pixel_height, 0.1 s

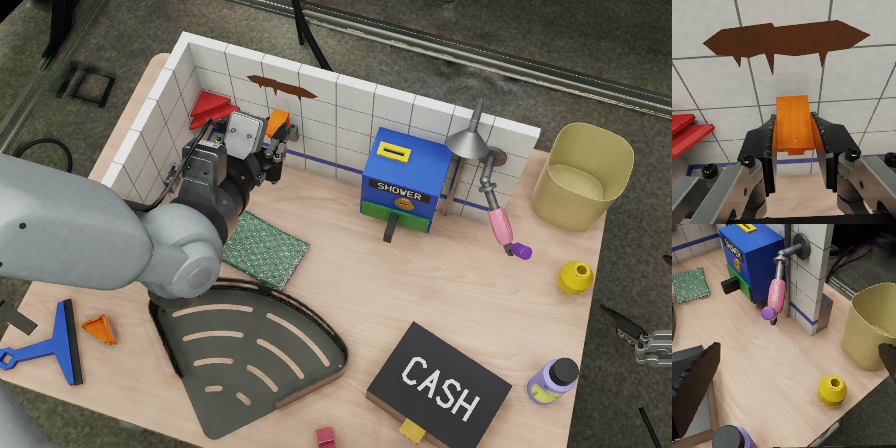R 329 742 280, -51 50 70, 81 0 59, 100. L -83 819 536, 28 50 82, 95 -1 -32, 22. Camera 994, 0 90 43, 100 0 0

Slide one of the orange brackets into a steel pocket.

R631282252 L278125171500500500478
